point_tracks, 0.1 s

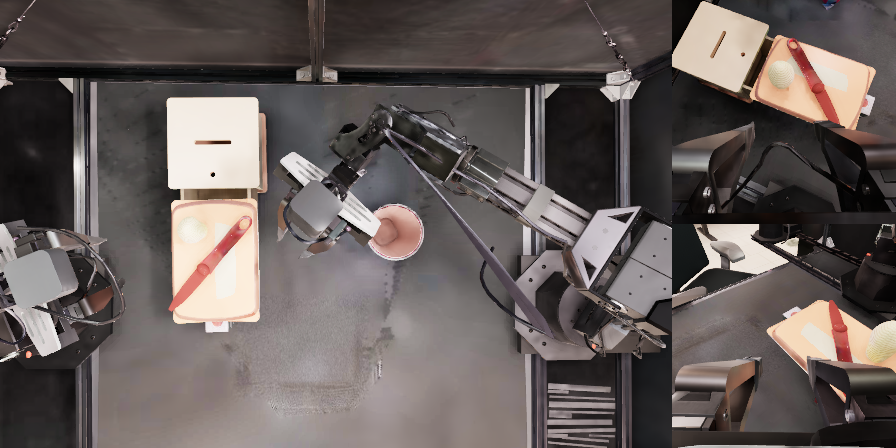R -60 29 610, -55 68 49, -78 -62 -3, 34. L -302 51 568, 44 -22 87, 40 92 3, 52. Camera 826, 4 0 -100
0: (340.8, 182.9, 0.551)
1: (308.2, 256.3, 0.611)
2: (278.2, 232.7, 0.609)
10: (5.0, 295.7, 0.464)
11: (117.5, 287.8, 0.569)
12: (94.9, 237.5, 0.567)

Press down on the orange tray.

0: (344.8, 184.9, 0.554)
1: (311.9, 258.1, 0.613)
2: (282.0, 234.5, 0.612)
10: (5.0, 295.7, 0.464)
11: (117.6, 288.0, 0.569)
12: (94.8, 237.3, 0.567)
